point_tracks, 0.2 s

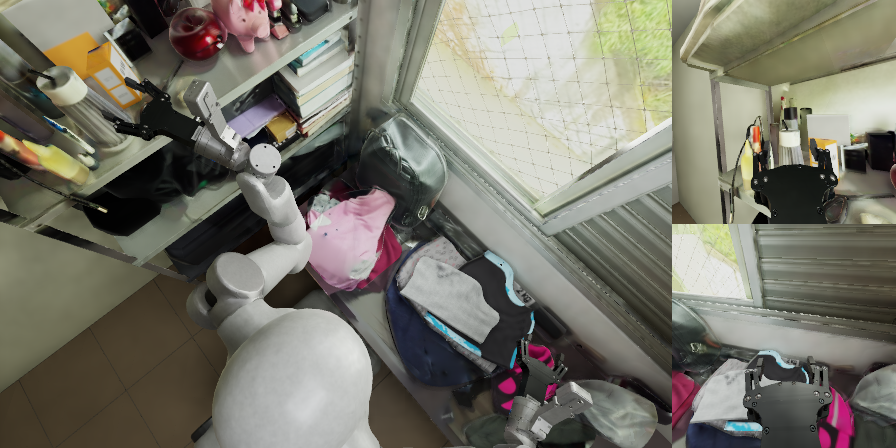R 486 295 768, 55 -66 52, 83 53 -20, 71. L -368 -213 567, -88 -39 -28, 30 -90 32, 66. Camera 1201, 0 -31 -95
0: (530.9, 397.5, 0.706)
1: (524.9, 338.3, 0.777)
2: (561.6, 361.5, 0.759)
10: (192.7, 133.6, 0.600)
11: (136.1, 82.3, 0.581)
12: (110.6, 120.9, 0.553)

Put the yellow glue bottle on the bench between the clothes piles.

10: (182.6, 138.2, 0.592)
11: (123.0, 95.9, 0.585)
12: (101.7, 136.4, 0.559)
